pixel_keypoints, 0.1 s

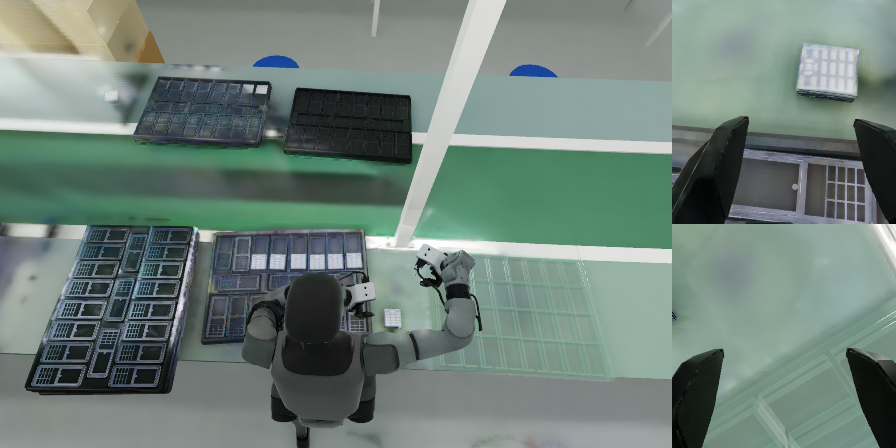R 282 154 1134, -28 30 91, 61 -68 41, 68. L 103 241 1122, 72 30 63, 7 87 -49, 62. Camera 1167, 2 -50 -87

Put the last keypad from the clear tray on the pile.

R614564500584593498600558502 L486602489523627481517584484
